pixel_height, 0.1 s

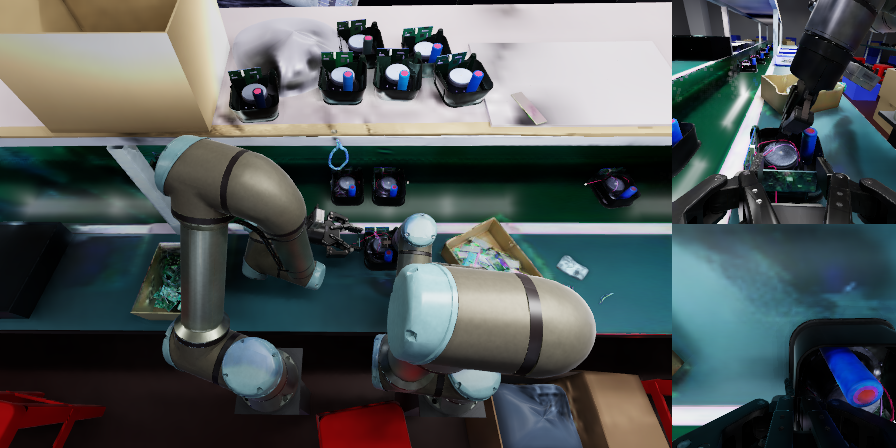R 175 993 498, 1 94 35, -100 0 1, 4. L 48 941 493, 92 39 -1, -1 -1 -100, 56. Camera 1038, -2 86 50, 100 2 0

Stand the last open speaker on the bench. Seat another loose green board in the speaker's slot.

R400247040499500500496 L359241094499500500498
